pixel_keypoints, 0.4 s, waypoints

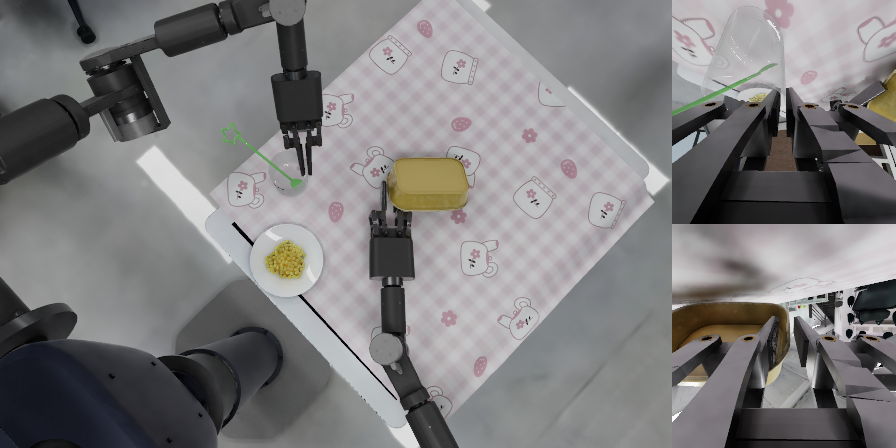R 113 -73 1127, 0 -96 29, -99 -4 -12, 18. L -61 -116 1085, 6 80 59, 100 -9 1, 6. Camera 1153, 0 -15 -99

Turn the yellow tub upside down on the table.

R556540489563461499542460499 L464334500475415500465416500
